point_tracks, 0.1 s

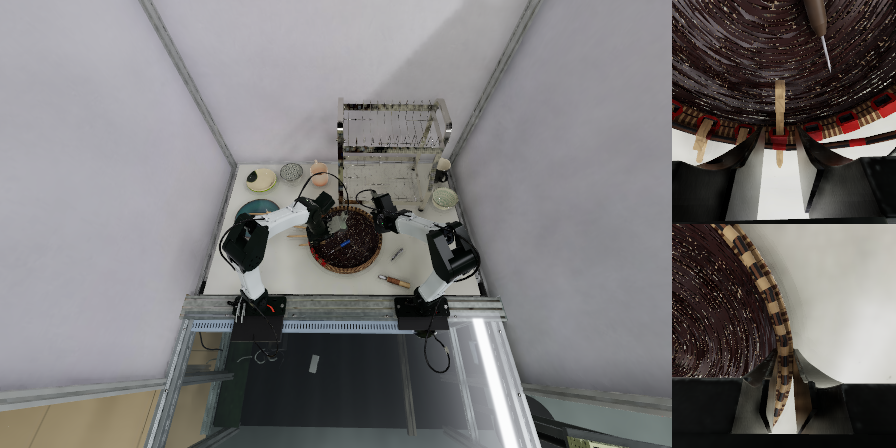R 188 19 1063, -9 -3 100, 98 -19 8, 14. L -83 69 1019, 21 47 86, 23 83 -51, 29. Camera 979, -2 -50 -87
0: (386.9, 229.7, 0.944)
1: (375.1, 229.1, 1.062)
2: (382.6, 227.6, 1.064)
10: (307.2, 227.6, 0.916)
11: (317.4, 245.6, 1.007)
12: (315.2, 235.5, 1.032)

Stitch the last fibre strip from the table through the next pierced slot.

0: (387.5, 230.6, 0.943)
1: (377.9, 230.1, 1.063)
2: (382.3, 229.2, 1.064)
10: (302.4, 224.8, 0.889)
11: (311.9, 244.5, 0.979)
12: (309.6, 233.1, 1.006)
